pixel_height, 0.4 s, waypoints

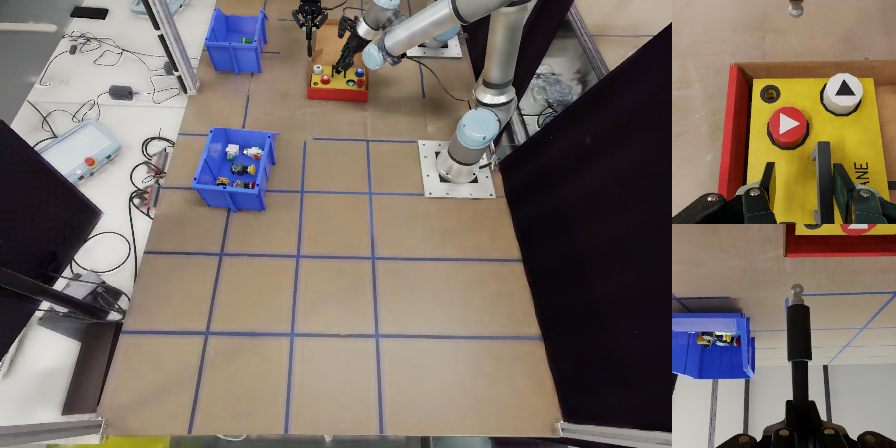R -71 788 1170, -3 42 -91, 100 0 -4, 10. L 41 917 1169, -49 87 2, 5 1 100, 42. Camera 1020, 3 89 46, 100 -3 0

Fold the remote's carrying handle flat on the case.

R309036231500500500490 L338072107500500501508
